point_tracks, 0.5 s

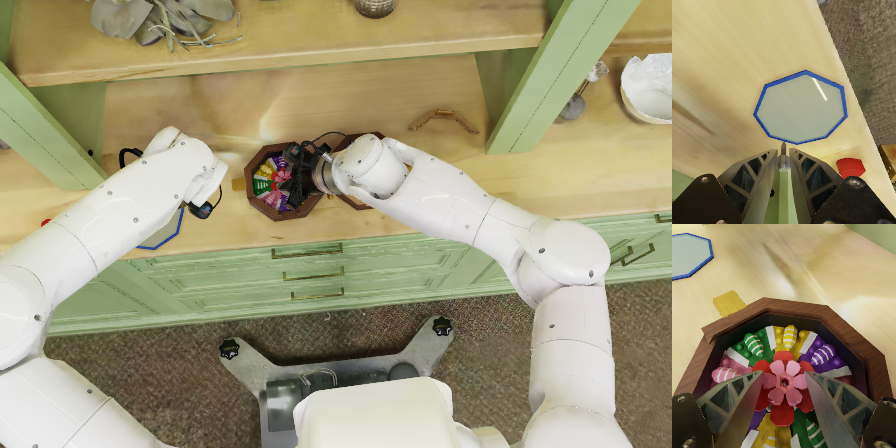R -101 -93 1106, -58 -3 81, 47 -83 30, 38. L -337 -52 1007, -42 10 90, -48 82 -31, 10. Camera 1233, 0 -34 -94
0: (319.6, 176.9, 1.008)
1: (280.6, 190.5, 1.097)
2: (294.5, 168.0, 1.115)
10: (166.4, 186.6, 0.898)
11: (153.6, 203.2, 1.002)
12: (162.8, 190.3, 1.011)

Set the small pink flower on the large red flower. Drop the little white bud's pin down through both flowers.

0: (319.8, 177.8, 1.011)
1: (281.9, 189.9, 1.101)
2: (293.6, 170.8, 1.116)
10: (166.5, 186.6, 0.898)
11: (154.3, 202.2, 1.003)
12: (162.1, 191.3, 1.011)
